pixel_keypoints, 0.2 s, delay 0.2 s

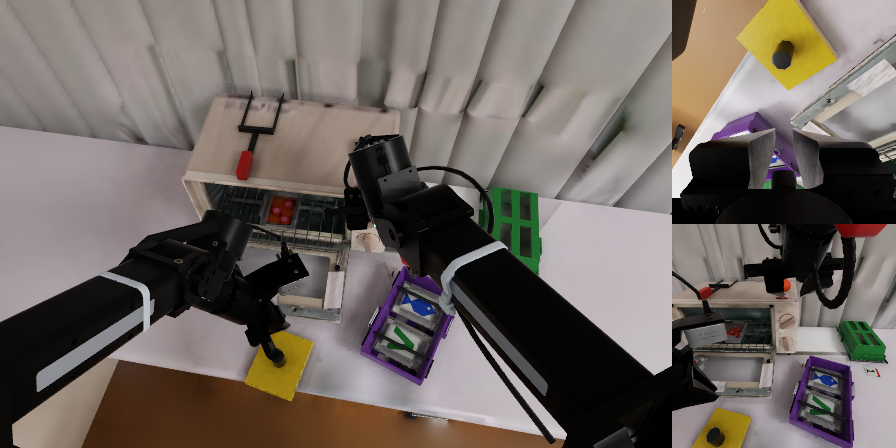R 69 -33 683, -1 -16 99, -100 7 0, 40. L -84 149 684, 47 42 78, -45 -64 62, 16. Camera 793, 0 -53 -84

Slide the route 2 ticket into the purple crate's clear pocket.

R538456523559444514518440521 L386613490432630495442652501
